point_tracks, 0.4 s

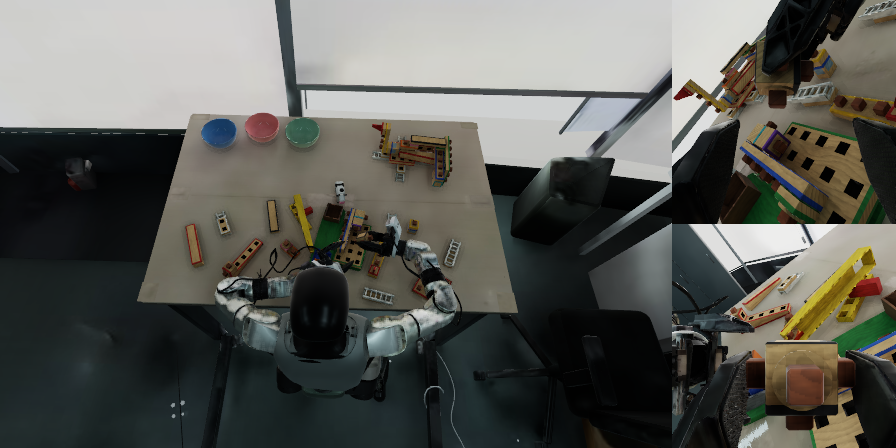R 80 47 1115, -95 -22 23, 30 -43 85, 53. L 32 89 1103, 80 -47 37, 40 88 25, 64. Camera 1139, 2 -48 -88
0: (401.7, 248.9, 1.088)
1: (359.4, 245.4, 1.084)
2: (365.3, 234.2, 1.146)
10: (313.7, 274.6, 1.059)
11: (352.3, 265.7, 1.113)
12: (341.2, 241.5, 1.092)

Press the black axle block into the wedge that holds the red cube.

0: (396.1, 247.1, 1.090)
1: (355.5, 241.6, 1.101)
2: (357.8, 236.6, 1.129)
10: (314.1, 270.8, 1.065)
11: (352.6, 261.1, 1.118)
12: (341.3, 237.2, 1.093)
